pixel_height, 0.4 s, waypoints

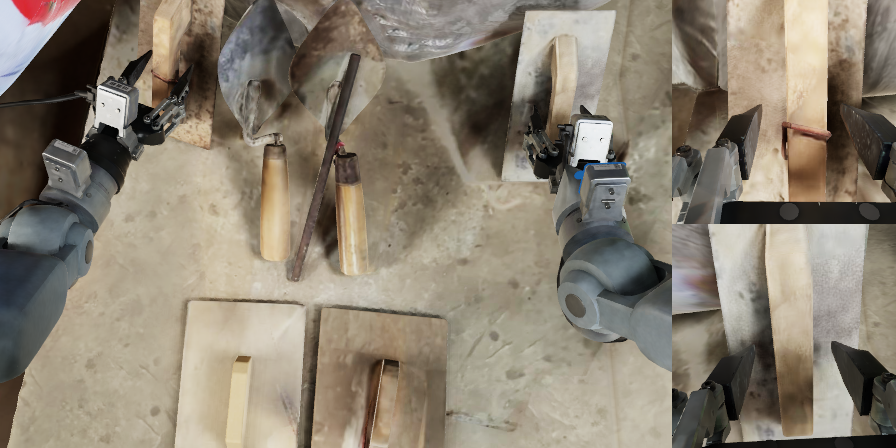R 278 1059 507, 0 47 88, 100 0 0, 58. L -211 1052 570, 37 23 90, 93 -4 -37, 56. Camera 1189, 0 95 32, 100 0 0

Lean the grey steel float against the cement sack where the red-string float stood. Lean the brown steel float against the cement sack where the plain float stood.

R569142163499500500501 L145096156500500500501
